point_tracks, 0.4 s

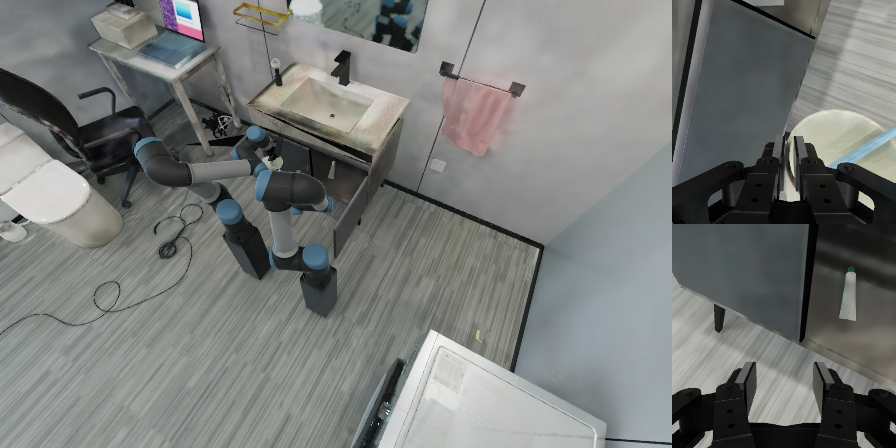R -193 -255 1757, -1 -21 98, 100 1 1, 40. L -330 -389 1748, 17 13 98, -15 98 -10, 7. Camera 1674, 0 -53 -85
0: (299.3, 180.1, 1.640)
1: (296.2, 178.5, 1.757)
2: (306.9, 178.6, 1.757)
10: (268.8, 146.4, 1.631)
11: (276.6, 156.6, 1.747)
12: (277.5, 152.0, 1.749)

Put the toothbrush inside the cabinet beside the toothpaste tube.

0: (292.0, 174.9, 1.573)
1: (280.4, 175.3, 1.670)
2: (290.3, 170.6, 1.687)
10: (268.8, 146.4, 1.631)
11: (276.7, 156.1, 1.747)
12: (277.4, 152.6, 1.749)
